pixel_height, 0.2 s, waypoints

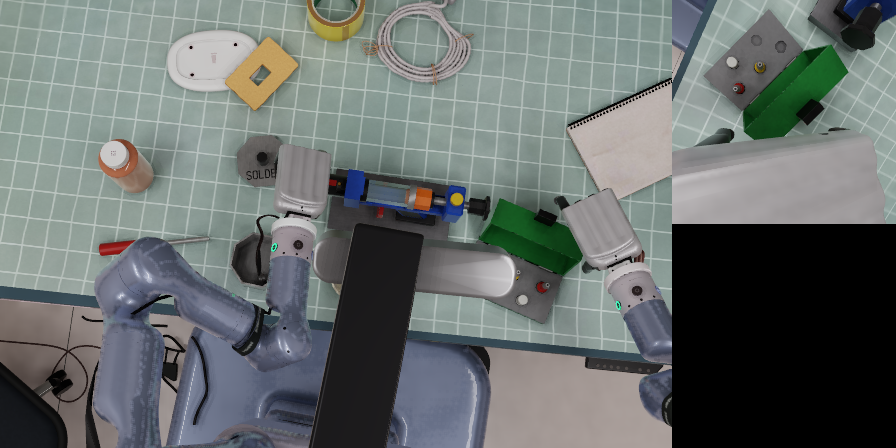R 359 1249 216, -18 98 9, -37 -15 92, 96, tips -13 34 149, -26 145 147, -27 76 81, -46 82 80, -64 89 75. L -34 1263 296, 23 96 18, 15 -21 97, 38, tips 13 65 144, 28 119 142, 26 80 79, 43 82 74, 61 89 69. Camera 1386, 0 98 18, 100 0 0

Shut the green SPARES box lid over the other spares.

R573232138500500500505t500500500i500500500 L313182125500500500508t500499500
